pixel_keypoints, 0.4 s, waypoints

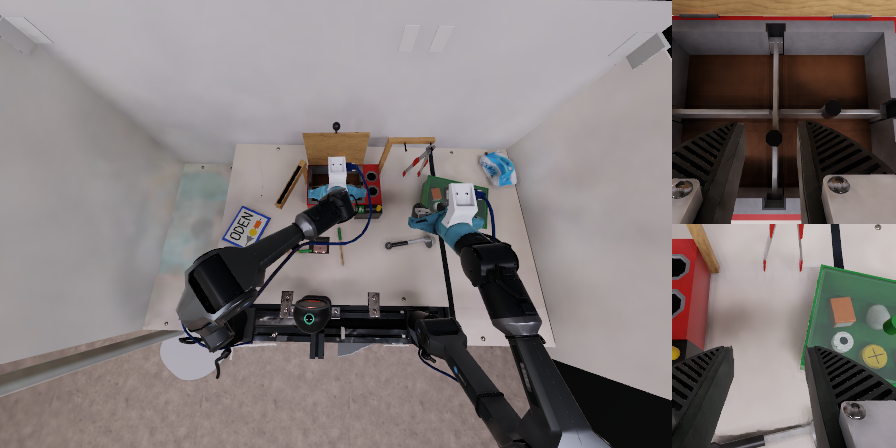R 259 -45 553, 2 -45 89, 100 0 -2, 45. L 1 -117 662, -2 -34 94, 100 -2 1, 32. Camera 691, 1 -28 -96

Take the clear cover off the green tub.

R637476552600465559625467555 L503481435510470451493471451
